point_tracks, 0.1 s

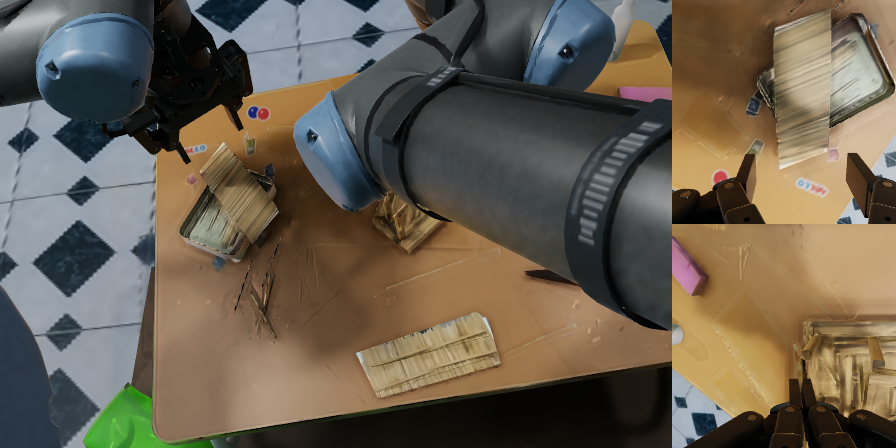R 175 -142 809, 38 25 89, -67 74 8, 3. L -139 -95 828, 16 48 86, -82 55 -16, 63. Camera 727, -16 -48 -87
0: (474.0, 40.0, 0.702)
1: (505.9, 84.0, 0.808)
2: (491.4, 100.0, 0.810)
10: (171.5, 64.8, 0.725)
11: (177.1, 157.6, 0.821)
12: (240.7, 117.5, 0.835)

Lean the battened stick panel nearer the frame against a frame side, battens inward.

0: (471.1, 42.9, 0.704)
1: (502.3, 87.1, 0.810)
2: (489.6, 101.2, 0.811)
10: (171.4, 64.9, 0.724)
11: (177.2, 157.6, 0.821)
12: (240.5, 117.6, 0.834)
